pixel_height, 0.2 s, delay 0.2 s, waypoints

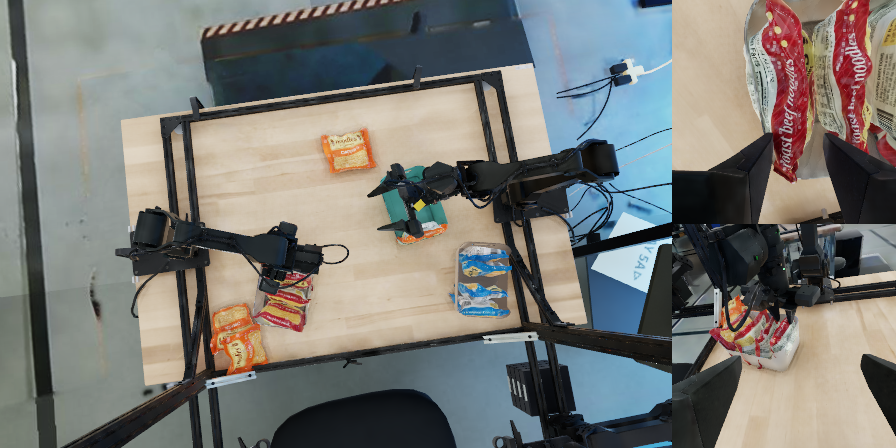R 99 1196 208, -88 37 -29, -24 18 95, 79. L -143 1338 106, -4 100 -1, -29 -2 -96, 33. Camera 1448, 0 99 15, 100 0 0

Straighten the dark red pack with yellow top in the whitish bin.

R378212252501499500501 L279261097500501500499
